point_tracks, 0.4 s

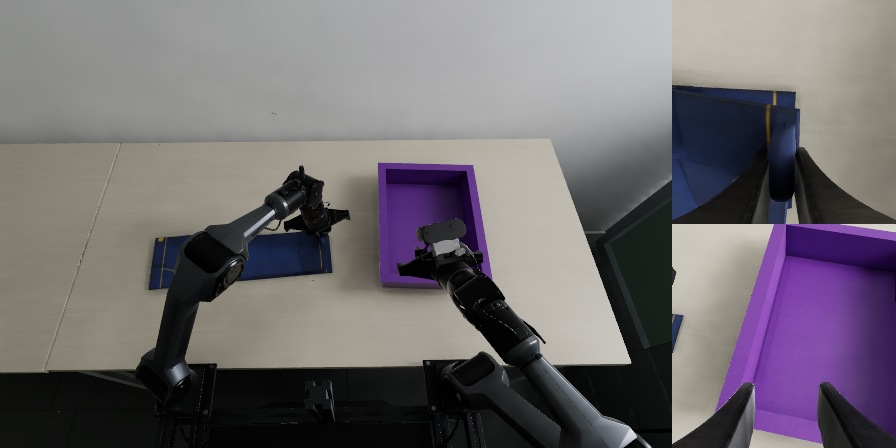R 191 56 804, -11 -26 96, 99 -14 7, 35. L -37 23 1016, 15 46 88, 98 -18 -7, 11. Camera 968, -1 -49 -87
0: (450.2, 272.4, 0.689)
1: (414.9, 252.6, 0.802)
2: (440.5, 248.7, 0.806)
10: (312.9, 210.5, 0.910)
11: (327.8, 231.6, 1.015)
12: (316.1, 233.7, 1.017)

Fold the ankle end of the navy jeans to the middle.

0: (450.3, 272.4, 0.689)
1: (414.8, 252.5, 0.802)
2: (440.8, 248.6, 0.806)
10: (319.5, 214.0, 0.931)
11: (327.3, 235.8, 1.037)
12: (319.9, 236.8, 1.036)
